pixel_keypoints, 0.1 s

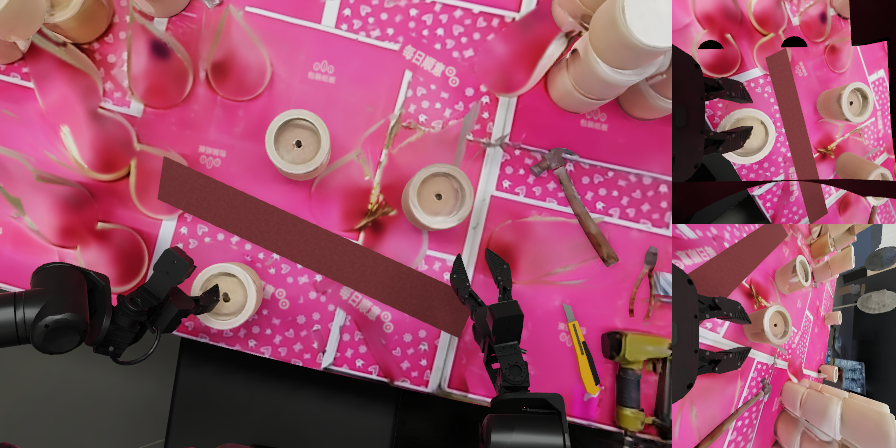R 253 65 1199, -14 -73 67, 98 -18 0, 47. L -250 107 1207, 22 -17 96, 77 63 -7, 48. Camera 1352, 0 -4 -100

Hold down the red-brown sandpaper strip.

R656633500618558500656548500 L329604471376595473345557473
